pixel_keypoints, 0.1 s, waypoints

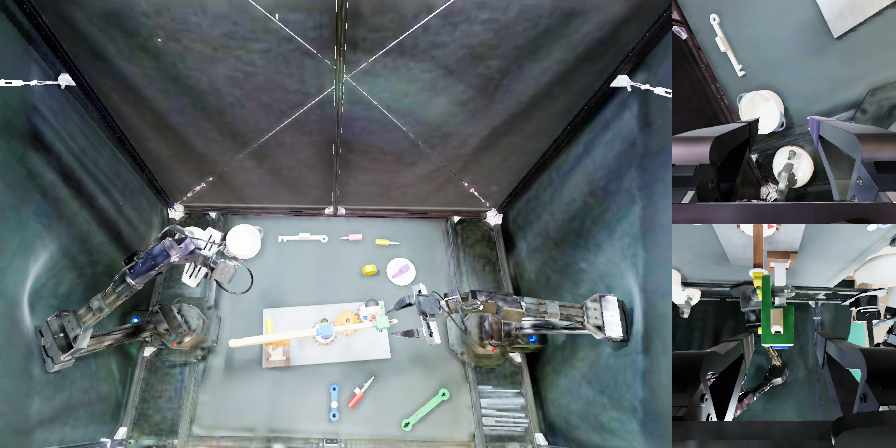R 151 260 999, -88 32 34, 15 88 -45, 50. L -318 101 1049, 23 21 95, -42 90 -9, 43. Camera 1256, 2 -45 -90

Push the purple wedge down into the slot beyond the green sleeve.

R608623487560617490566661485 L361546500380572499391537501
